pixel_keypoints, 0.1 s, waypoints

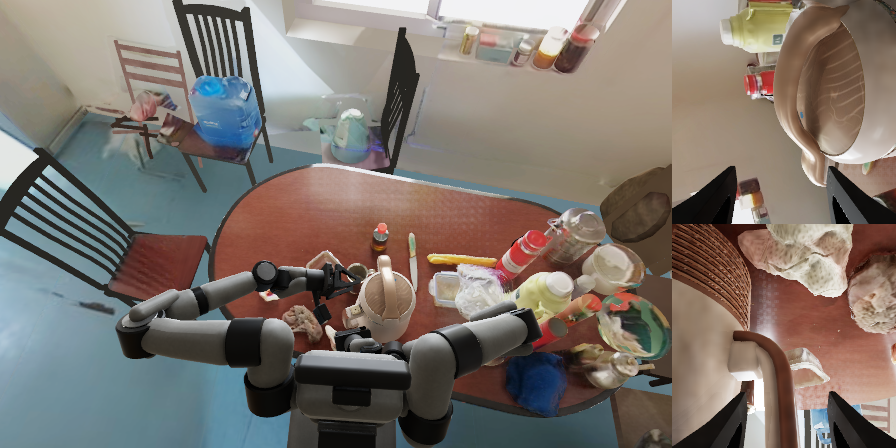R 39 330 1112, -13 -3 99, -98 18 -13, 43. L 45 161 996, 93 13 33, -35 49 80, 49. Camera 1287, -1 -51 -86

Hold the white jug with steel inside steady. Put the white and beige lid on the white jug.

R520685500525659500502667499 L473583498511596500522580493
